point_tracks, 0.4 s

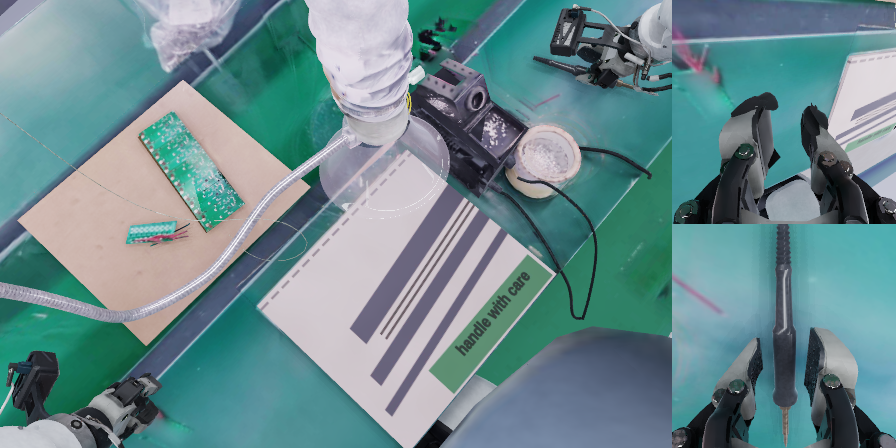R 428 -266 1045, -26 4 97, 33 -93 13, 34. L -249 221 803, 26 -13 96, 51 -83 -25, 18. Camera 945, 0 -30 -95
0: (636.2, 46.4, 0.929)
1: (580.6, 83.2, 1.042)
2: (589.4, 54.8, 1.049)
10: (88.0, 433.2, 0.688)
11: (153.4, 380.8, 0.798)
12: (140.9, 402.7, 0.807)

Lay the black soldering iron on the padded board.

0: (634.0, 49.2, 0.936)
1: (579.9, 86.1, 1.049)
2: (588.8, 57.0, 1.055)
10: (88.0, 433.0, 0.688)
11: (153.3, 380.9, 0.798)
12: (140.9, 402.5, 0.807)
